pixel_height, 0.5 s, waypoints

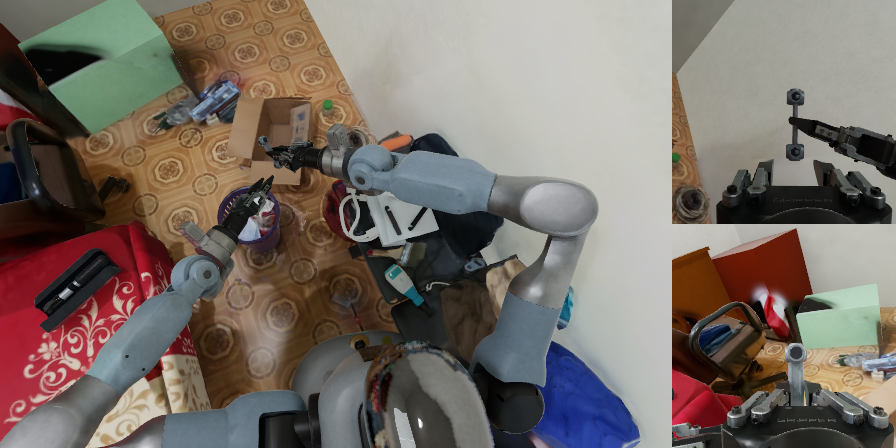R -168 785 488, -83 41 39, 52 30 80, 16. L -179 804 415, 43 18 89, 71 -68 -20, 43. Camera 1230, 0 94 34, 100 0 0

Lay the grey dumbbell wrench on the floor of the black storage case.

R271151446500500500484 L276165421500500500499
